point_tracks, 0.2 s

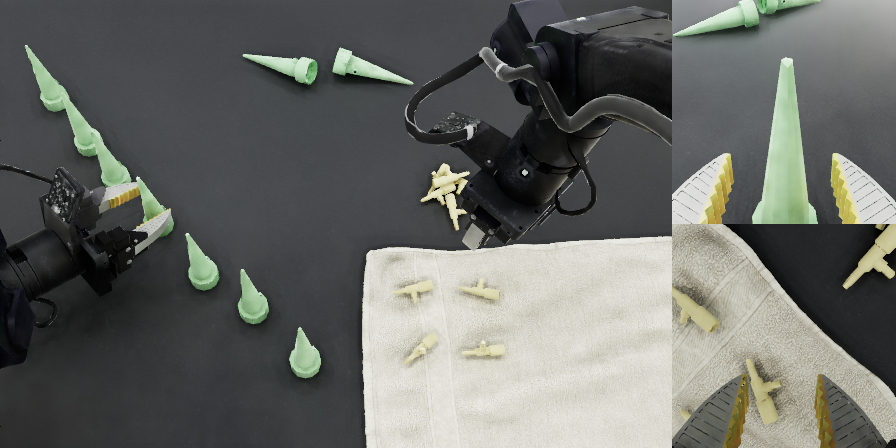R 145 8 726, -22 53 81, 66 -54 53, 27. L -201 -19 778, 71 -46 53, 68 63 -37, 41. Camera 716, -2 -48 -88
0: (536.2, 158.3, 0.628)
1: (469.1, 244.9, 0.713)
2: (494.9, 219.4, 0.738)
10: (42.7, 261.0, 0.714)
11: (164.2, 223.9, 0.767)
12: (130.4, 188.2, 0.789)

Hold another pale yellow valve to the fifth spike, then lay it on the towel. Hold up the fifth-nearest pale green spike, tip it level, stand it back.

0: (514.9, 139.5, 0.640)
1: (457.4, 224.5, 0.731)
2: (493.2, 206.0, 0.749)
10: (20.8, 273.0, 0.701)
11: (146.4, 235.1, 0.753)
12: (112.3, 198.1, 0.776)
